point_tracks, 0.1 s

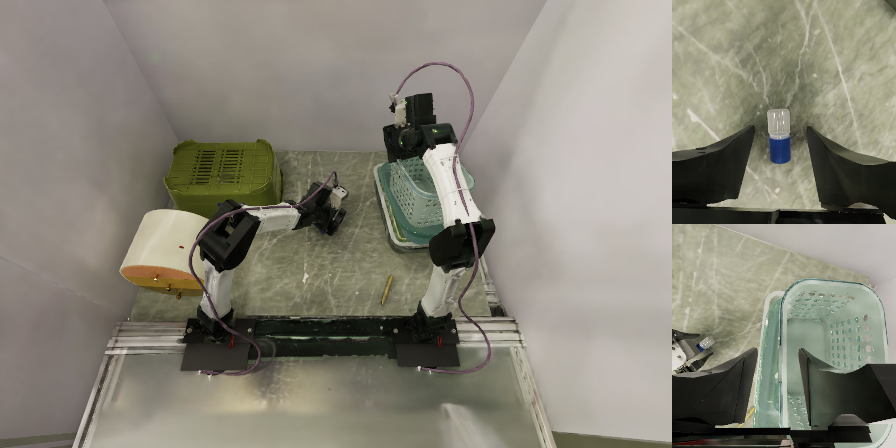R 191 -216 917, -13 -23 96, 96 -28 6, 51. L -24 -8 1083, 44 -4 89, 74 58 -34, 66. Camera 949, 3 -52 -85
0: (413.9, 153.1, 0.801)
1: (387.8, 155.9, 0.915)
2: (409.9, 149.6, 0.919)
10: (312.1, 222.9, 0.975)
11: (338.2, 228.7, 1.068)
12: (320.7, 214.8, 1.097)

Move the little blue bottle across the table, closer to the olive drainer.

0: (413.8, 153.2, 0.801)
1: (388.0, 155.9, 0.915)
2: (409.7, 149.7, 0.919)
10: (312.3, 223.5, 0.979)
11: (338.0, 229.6, 1.072)
12: (321.0, 215.6, 1.101)
